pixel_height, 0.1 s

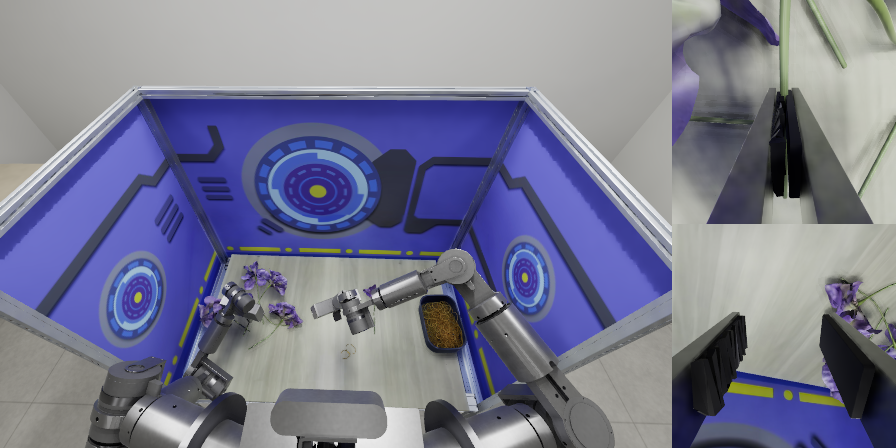R -46 1075 516, -23 92 31, -91 -9 -41, 41. L -406 1254 553, 1 100 5, 96 1 -29, 2. Camera 1312, -1 75 67, 100 2 0

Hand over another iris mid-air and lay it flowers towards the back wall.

R329309237500500500499 L250320054500500500498
